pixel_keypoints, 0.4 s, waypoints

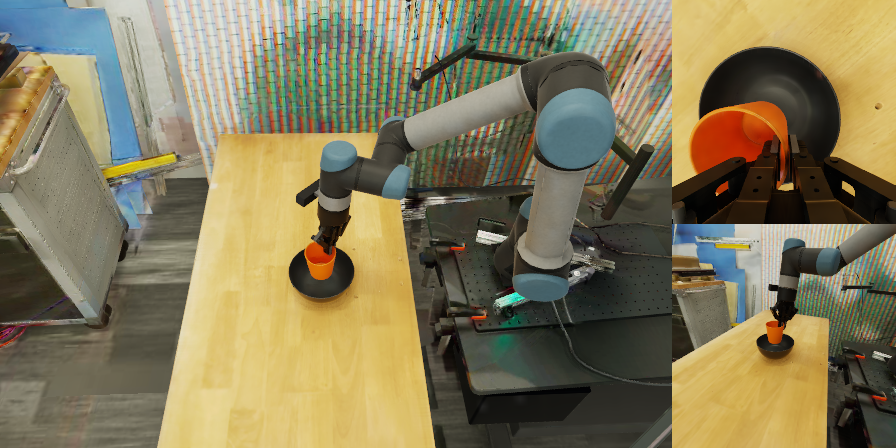R -16 58 1269, -8 71 70, 63 -50 59, 6. Camera 1140, 0 -65 -76

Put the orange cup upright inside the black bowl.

R497491518491544519496539515
